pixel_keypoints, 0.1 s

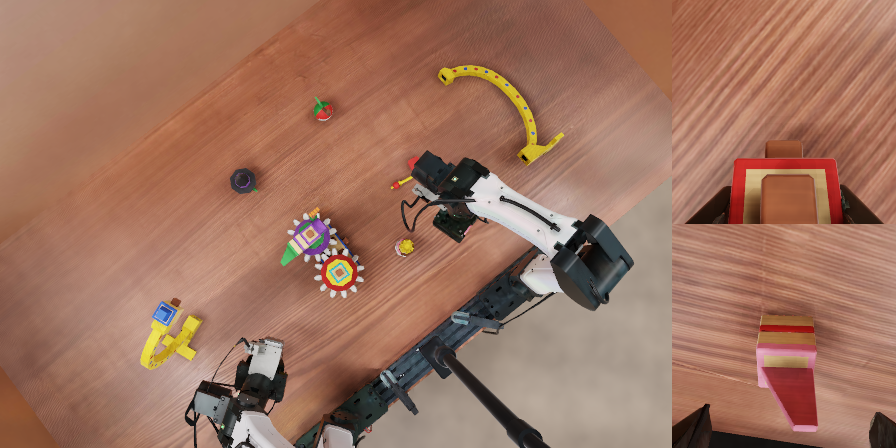R 265 -11 1196, 21 23 95, 61 -79 6, 65. L -137 284 1217, 18 -41 90, 97 25 -8, 31. Camera 1273, 0 -9 -100

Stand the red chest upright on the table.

R625469500612518500638466500 L425757521444680497434678495
